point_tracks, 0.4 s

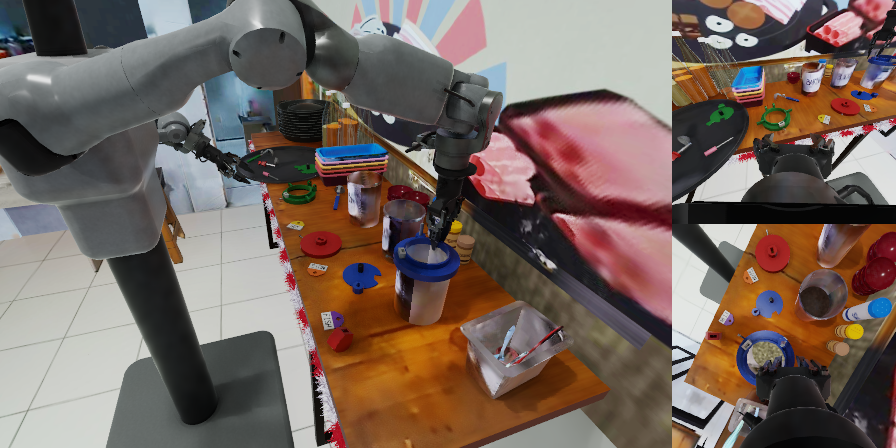R 231 42 750, 1 84 54, 69 -40 60, 36. L -297 -163 1162, 80 49 35, 4 53 -85, 89. Camera 590, -1 -85 -53
0: (447.3, 195.5, 0.685)
1: (431.9, 248.1, 0.733)
2: (444.5, 237.2, 0.767)
10: (219.5, 158.3, 1.120)
11: (248.4, 184.0, 1.115)
12: (253.8, 171.2, 1.208)

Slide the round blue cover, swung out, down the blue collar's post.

0: (447.0, 171.1, 0.660)
1: (431.4, 227.5, 0.707)
2: (444.4, 216.8, 0.742)
